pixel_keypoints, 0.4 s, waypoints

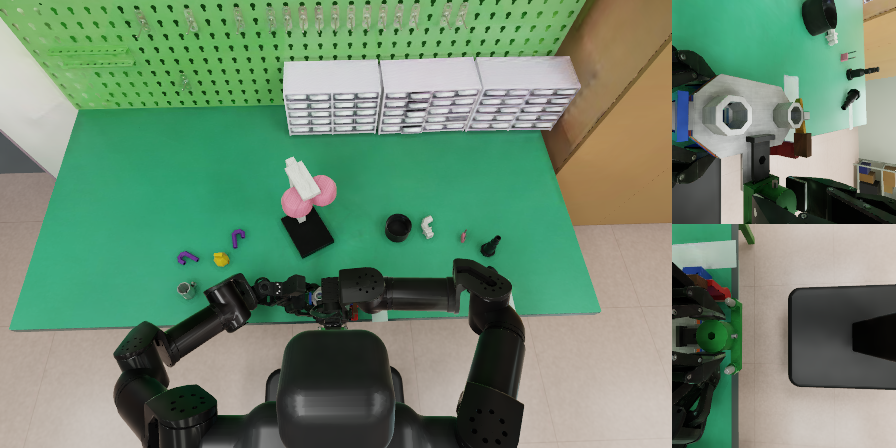R -10 268 1149, 0 44 90, -100 2 -1, 34. L -43 237 1249, 82 23 52, 3 90 -44, 56. Camera 1248, 0 -45 -89

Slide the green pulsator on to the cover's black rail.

R496623503504639502489640502 L451608500486631502486601498
